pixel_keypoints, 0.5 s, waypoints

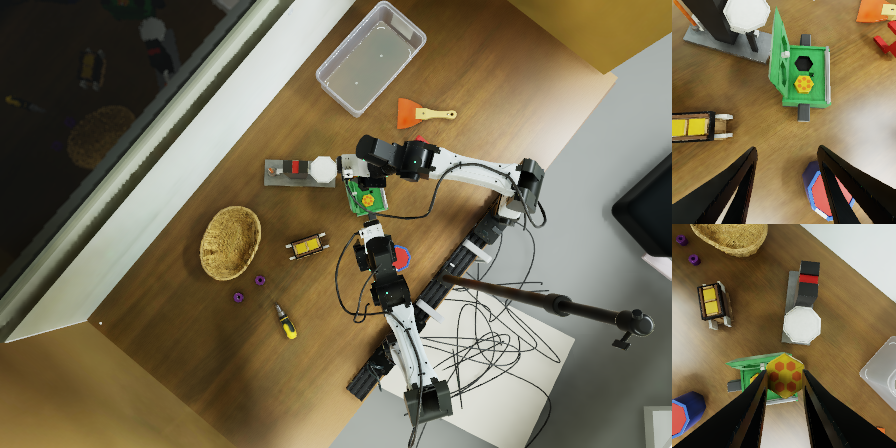R 50 -135 1224, -54 8 84, -8 -100 4, 33. L 92 43 1276, -16 -50 85, 96 -28 2, 57. Camera 1424, 0 -6 -100

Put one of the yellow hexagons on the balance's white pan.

R518408500492415502495405501 L544560500547516500519530500
